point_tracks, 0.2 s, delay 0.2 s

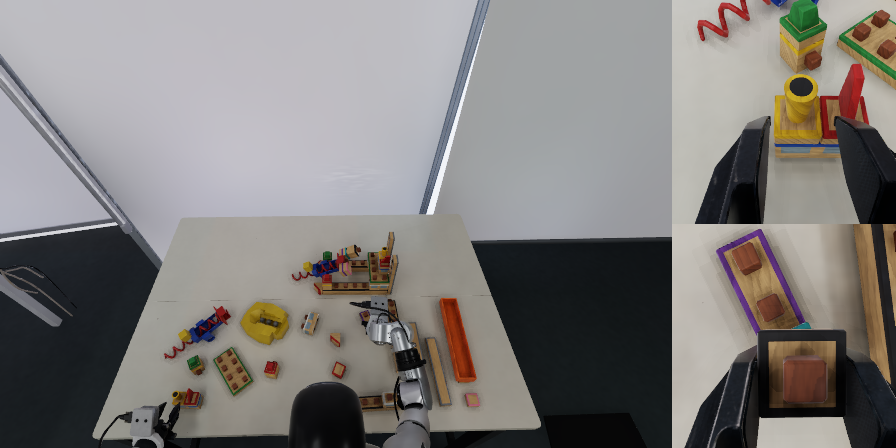R 120 316 1009, 4 22 98, 100 6 -5, 31. L -423 466 836, 2 -29 96, 100 1 -2, 32. Camera 1015, 0 -67 -74
0: (378.6, 330.4, 0.892)
1: (366.7, 325.9, 1.010)
2: (383.4, 327.2, 1.007)
10: (143.1, 451.3, 0.722)
11: (180.7, 406.6, 0.836)
12: (160.6, 406.1, 0.837)

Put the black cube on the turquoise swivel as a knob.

0: (379.2, 332.4, 0.893)
1: (369.6, 328.8, 1.011)
2: (382.3, 329.6, 1.008)
10: (143.0, 451.4, 0.722)
11: (180.9, 406.8, 0.836)
12: (160.2, 406.2, 0.837)
